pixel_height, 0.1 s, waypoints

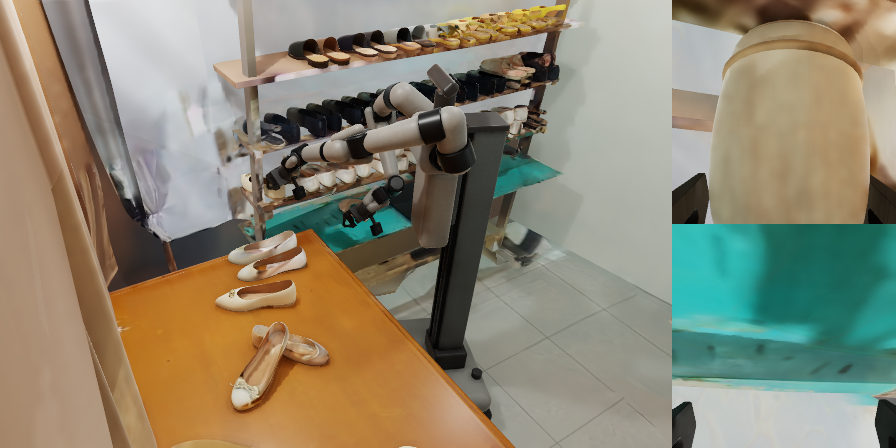R 62 1089 1618, -44 79 42, -69 0 -73, 79. L -226 922 1619, -50 73 47, -66 4 -75, 65. Camera 1191, 0 56 83, 100 0 0

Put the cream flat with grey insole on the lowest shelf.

R352220102500499501501 L275184267499498500501
